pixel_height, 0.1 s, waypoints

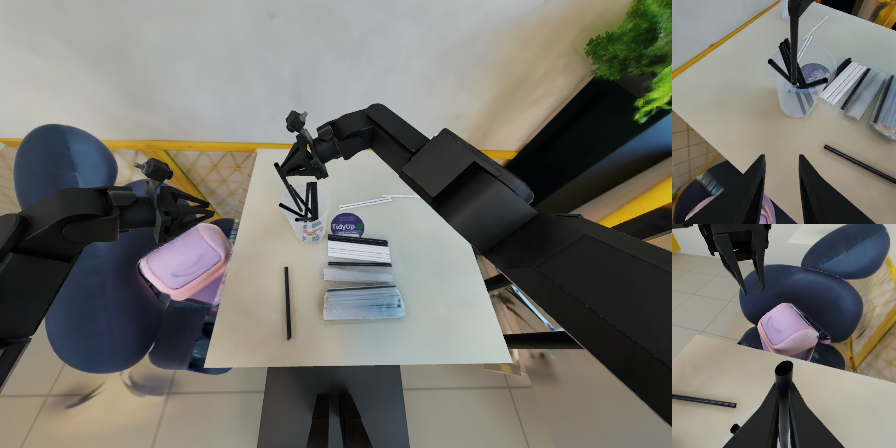R -110 368 350, -87 41 -26, -28 -1 96, 6. L -266 384 252, 62 62 48, 61 1 -80, 25. Base. Camera 654, 2 87 50, 100 -3 0

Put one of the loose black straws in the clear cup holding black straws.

R285176270499501500494 L205209271501500501501 B500500500
